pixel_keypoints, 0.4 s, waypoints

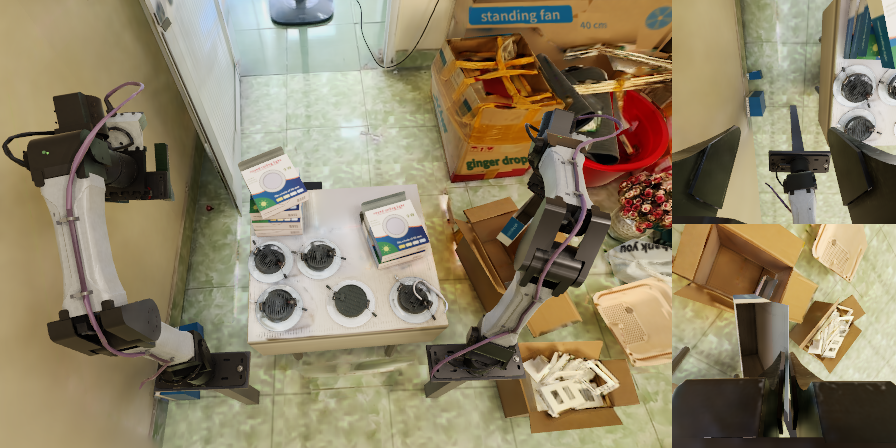R 519 -63 981, 59 22 77, 64 46 -62, 4. L -368 -56 792, 0 0 100, 100 -4 0, 87. Camera 962, -2 -48 -87

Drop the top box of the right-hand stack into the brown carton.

R709459634720486606725491610 L279450500
